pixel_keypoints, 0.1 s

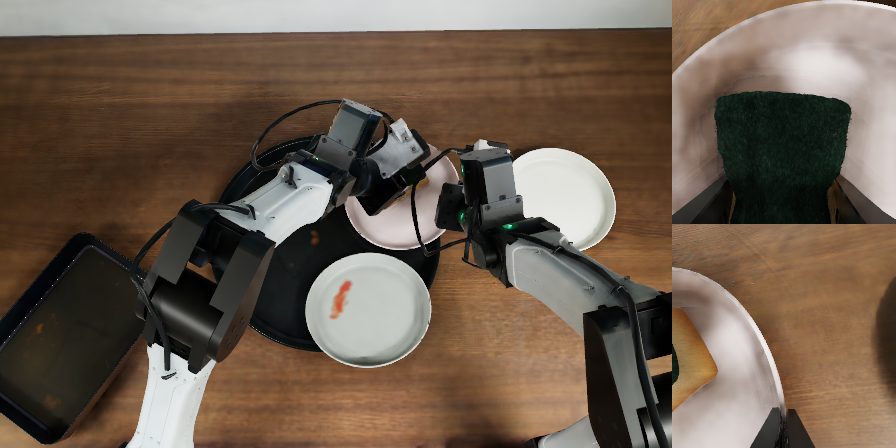R 190 -43 924, -2 -29 96, 98 16 7, 3. L 96 -70 957, 58 -1 81, 52 78 -36, 45. Camera 901, 1 -37 -93

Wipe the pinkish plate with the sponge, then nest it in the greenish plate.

R642491500616456500629460500 L522456504571483506550442505
